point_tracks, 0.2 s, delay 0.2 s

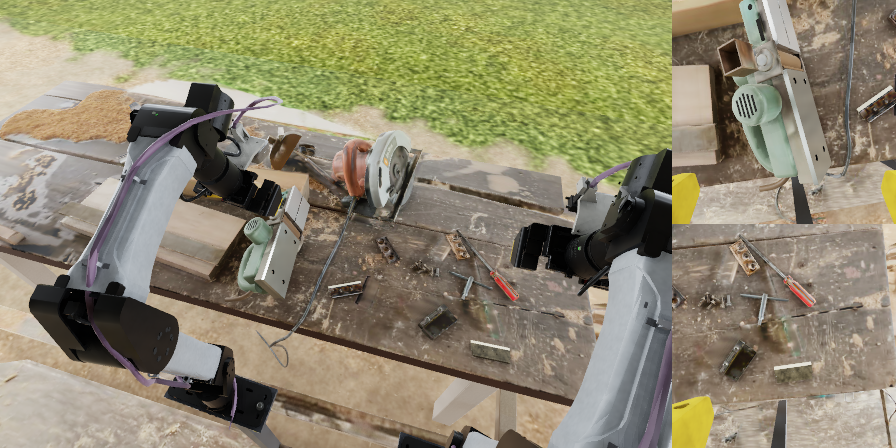R 340 60 536, 16 20 96, 95 23 -21, 94. L -167 -47 669, 18 29 94, 92 29 -27, 94. Camera 777, 0 -63 -78
0: (605.4, 254.0, 0.421)
1: (520.3, 254.2, 0.549)
2: (602.1, 273.6, 0.524)
10: (215.6, 171.4, 0.556)
11: (273.9, 207.2, 0.654)
12: (222.2, 191.1, 0.684)

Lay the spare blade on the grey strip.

10: (244.8, 187.7, 0.589)
11: (290.3, 226.6, 0.680)
12: (255.3, 206.0, 0.715)
